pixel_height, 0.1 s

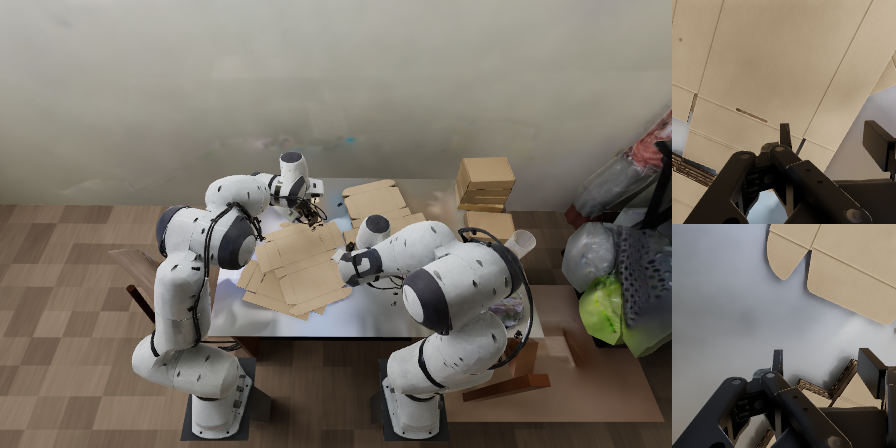R 111 1175 528, -8 99 6, -72 -10 68, 61. L -92 1175 725, 8 99 -7, -72 11 69, 60. Camera 1247, 2 86 52, 100 -2 0

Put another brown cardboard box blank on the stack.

R348276073501516499499 L301221073500516500501
